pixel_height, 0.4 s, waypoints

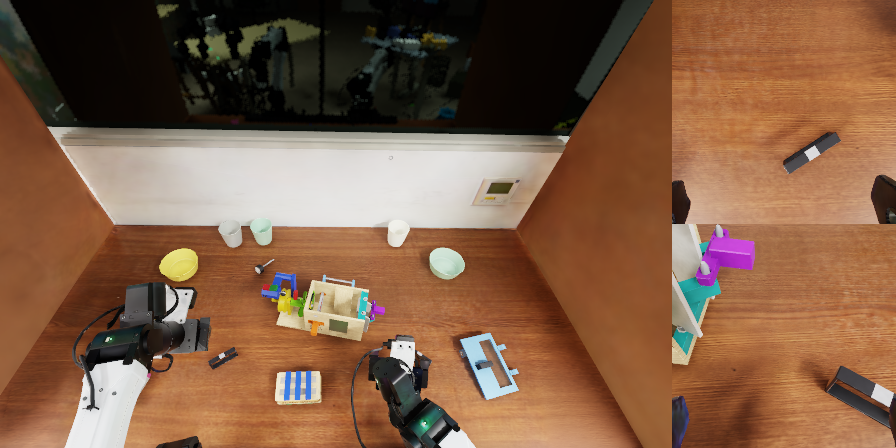R 175 785 287, 13 56 82, 99 -8 -11, 90. L -319 687 299, -1 87 48, 100 0 3, 84. Camera 886, 2 73 69, 100 -3 0

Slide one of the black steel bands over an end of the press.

R409357075512542506501 L189332199500500500501
